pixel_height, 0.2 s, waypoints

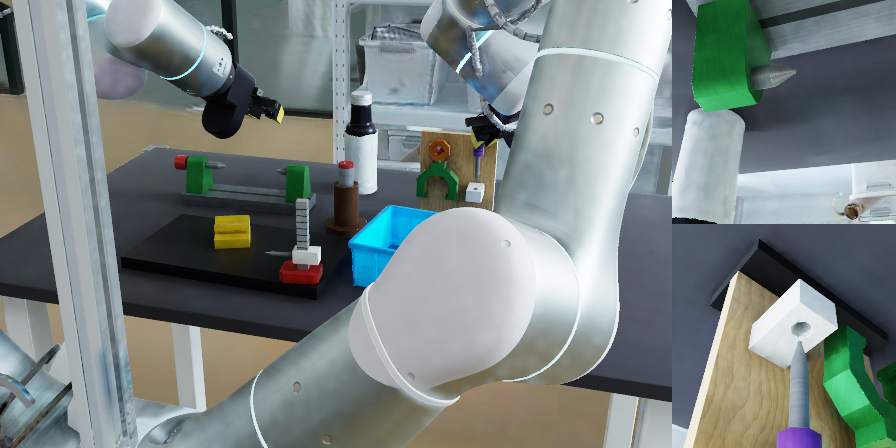R 240 394 1306, -28 69 66, -92 0 -39, 16. L -123 376 1400, 43 58 70, -85 0 53, 41. Camera 560, 0 39 92, 100 1 0

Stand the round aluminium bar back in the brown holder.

R481144156500500500484 L268114184500500500501
